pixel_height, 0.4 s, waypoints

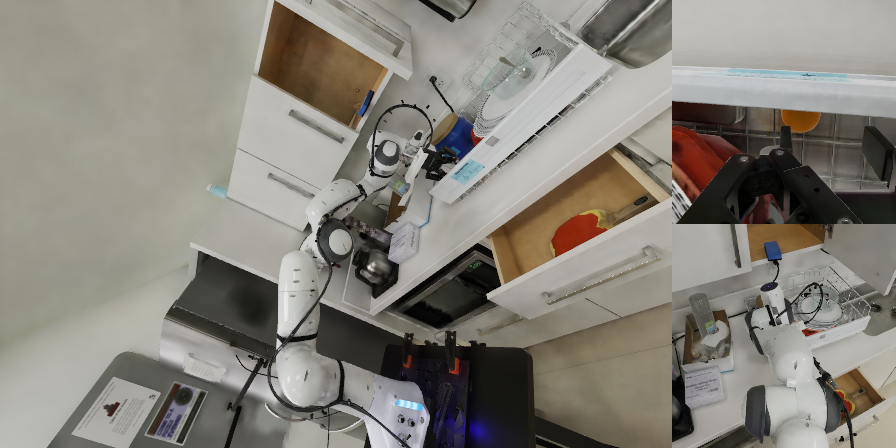R 57 478 1005, 15 98 -16, -85 21 48, 56. Camera 574, -31 16 94, 46 89 0

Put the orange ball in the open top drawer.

R477174030500503495501
